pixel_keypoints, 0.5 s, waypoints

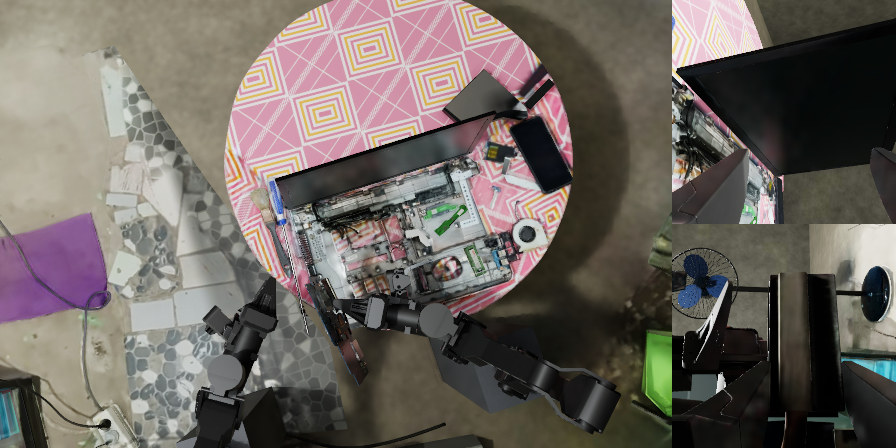R 8 145 1338, -97 -19 13, 12 8 99, 27. L -122 111 1327, 35 -90 26, 23 -18 -96, 54. Camera 1511, 0 -11 -99

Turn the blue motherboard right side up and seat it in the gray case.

R584602497525571539531568516 L354662473364555495350579489
